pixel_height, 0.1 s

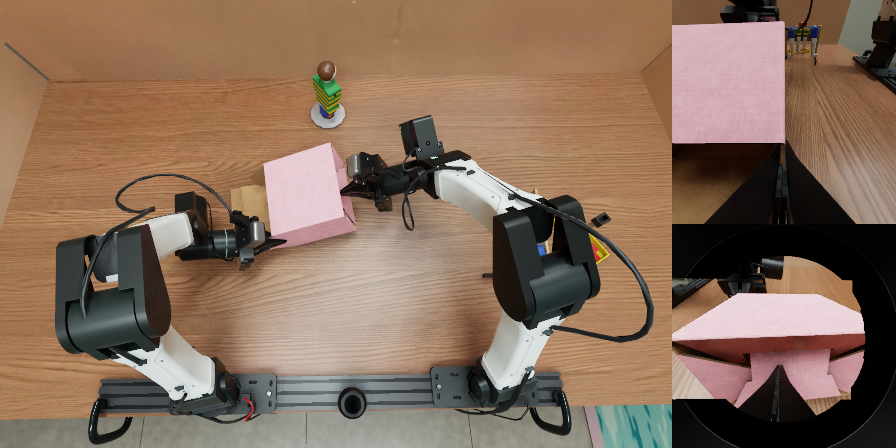R 17 686 324, -89 45 -3, -6 -4 100, 0. L -116 725 232, 93 32 16, 17 2 -99, 3. Camera 784, 0 94 35, 100 0 0

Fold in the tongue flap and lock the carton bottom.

R336205090492494505500 L286238076506504491497
